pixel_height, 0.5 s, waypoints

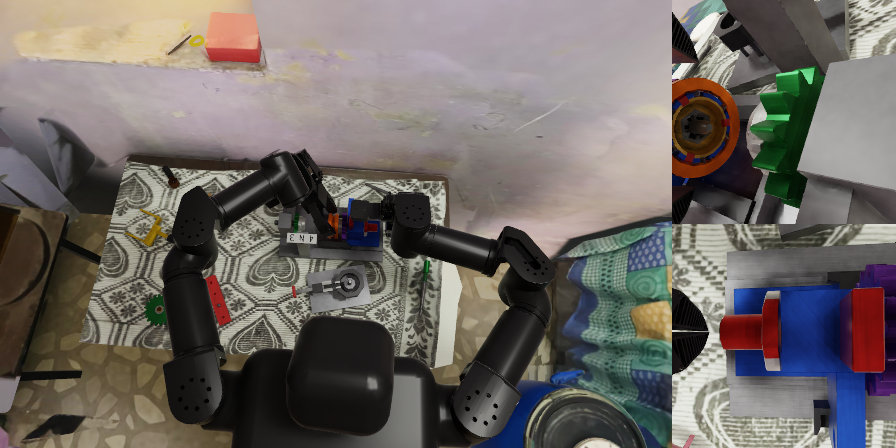R 172 1179 370, 0 100 0, 6 0 100, 0. L 10 1158 379, 48 75 -45, 4 50 87, 89. Camera 1243, 1 95 32, 100 -1 0

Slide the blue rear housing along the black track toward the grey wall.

R391232064500499500500 L330221103501500500502
